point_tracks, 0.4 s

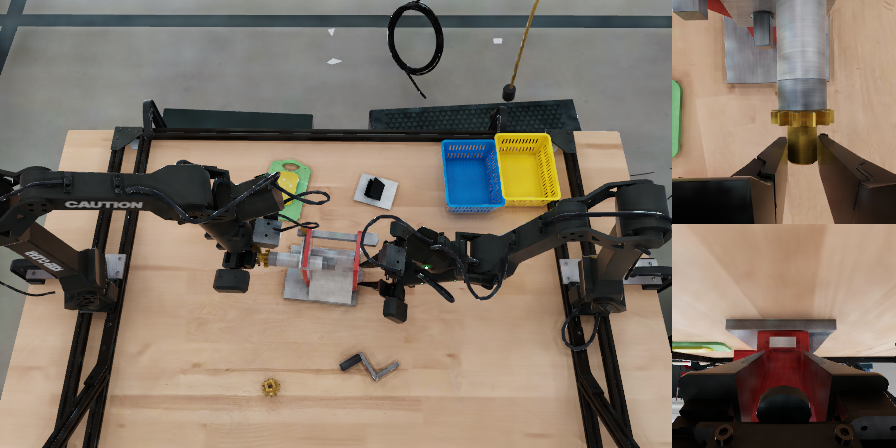R 54 96 1036, -80 15 58, -12 91 -40, 32. L -141 57 971, 25 43 87, -11 90 -41, 16. Camera 1028, -1 -41 -91
0: (422.1, 268.5, 0.967)
1: (366.3, 262.1, 1.046)
2: (363.6, 288.5, 1.025)
10: (227.1, 227.6, 0.866)
11: (254.3, 265.8, 0.963)
12: (257.8, 246.9, 0.978)

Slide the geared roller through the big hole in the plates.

0: (422.2, 268.4, 0.967)
1: (366.4, 262.2, 1.046)
2: (363.7, 288.3, 1.025)
10: (231.2, 228.1, 0.866)
11: (258.9, 262.1, 0.966)
12: (260.8, 251.6, 0.974)
